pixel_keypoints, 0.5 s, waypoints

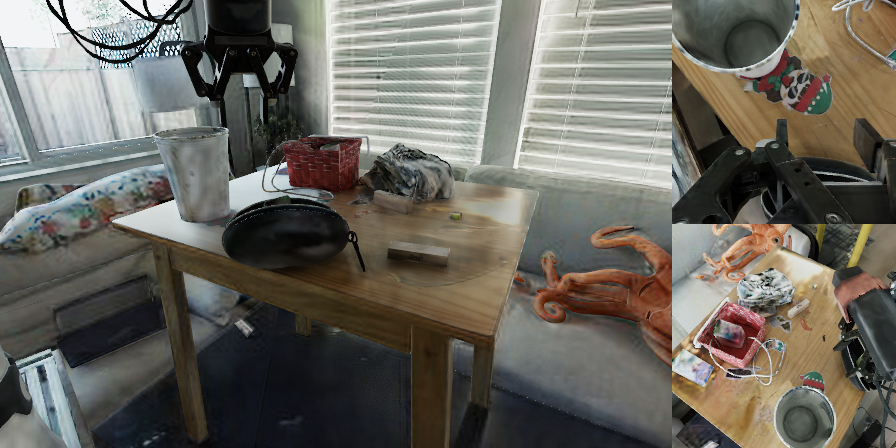R -127 -148 522, -11 75 65, 94 -14 32, 52. Camera 231, -2 -92 -38

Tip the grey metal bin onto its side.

R394213582369328597416323603
